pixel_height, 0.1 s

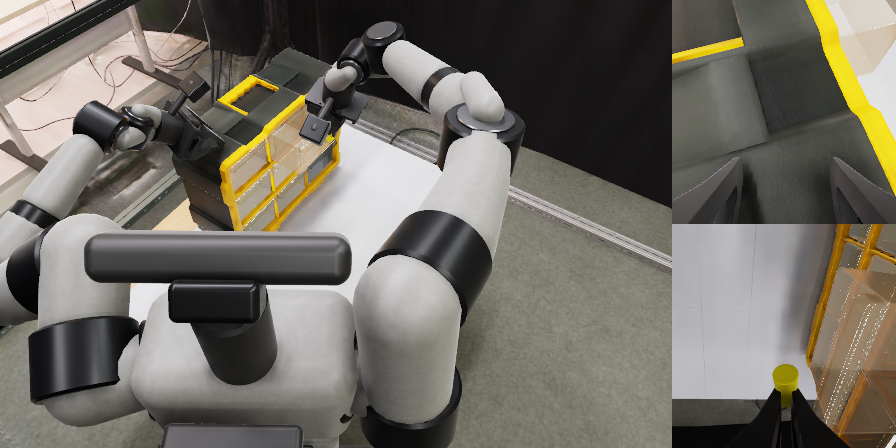R -2 670 760, -8 99 13, -90 -13 43, 5. L -236 678 749, 59 65 49, 63 2 -78, 46. Camera 1004, 0 78 62, 100 0 0

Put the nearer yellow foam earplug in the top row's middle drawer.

R308114343498514503501 L212145310496499501501
